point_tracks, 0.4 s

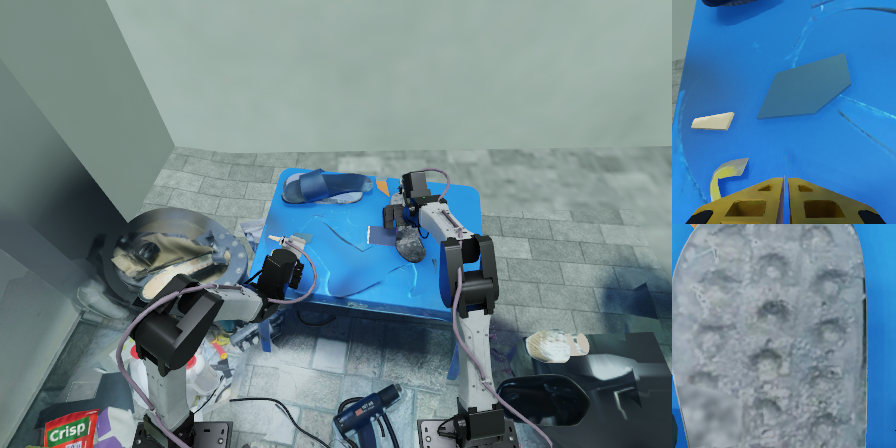R 210 -17 1181, -1 8 100, 100 -7 1, 94. L -130 89 1082, 8 -40 91, 93 35 7, 1. Camera 974, -2 -57 -82
0: (415.0, 213.7, 1.061)
1: (387.6, 219.4, 1.180)
2: (425.8, 216.8, 1.182)
10: (278.7, 280.0, 0.973)
11: (291.7, 258.0, 1.083)
12: (284.5, 255.4, 1.082)

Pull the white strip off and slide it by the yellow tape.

0: (418.4, 206.2, 1.008)
1: (389.3, 213.5, 1.126)
2: (429.2, 210.9, 1.128)
10: (276.0, 282.2, 0.966)
11: (292.5, 262.7, 1.079)
12: (277.7, 257.2, 1.076)
